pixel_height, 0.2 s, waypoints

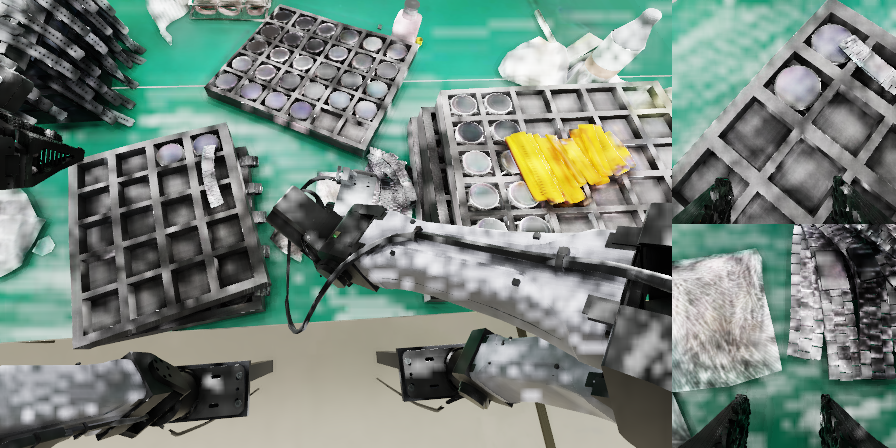R 44 500 226, 17 74 65, 97 -3 -23, 35. L -371 351 257, 36 75 56, 85 -1 -53, 48. Camera 547, 3 92 39, 100 -3 0

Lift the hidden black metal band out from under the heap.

R357211059504504500501 L062147196
